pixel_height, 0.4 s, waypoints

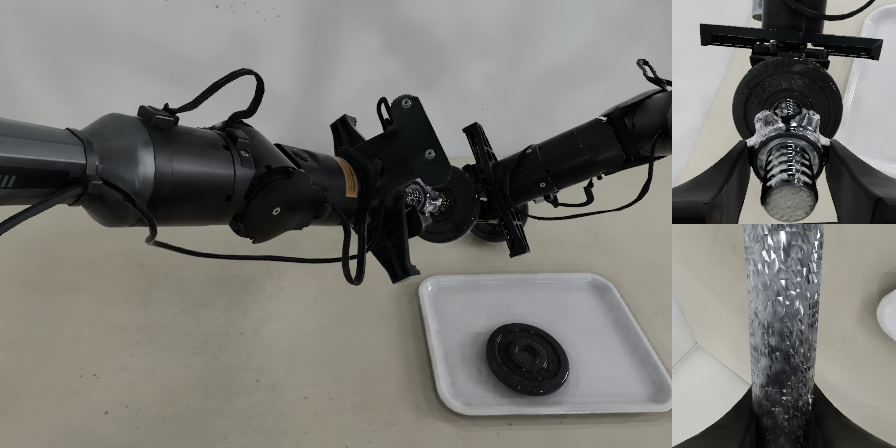R 129 372 444, -78 61 16, 26 55 -79, 22. L 71 299 375, 58 56 59, 33 50 -80, 46. Camera 487, -1 66 75, 100 2 0

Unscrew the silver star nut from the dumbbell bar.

R442212115500499500478 L410202189342358346495
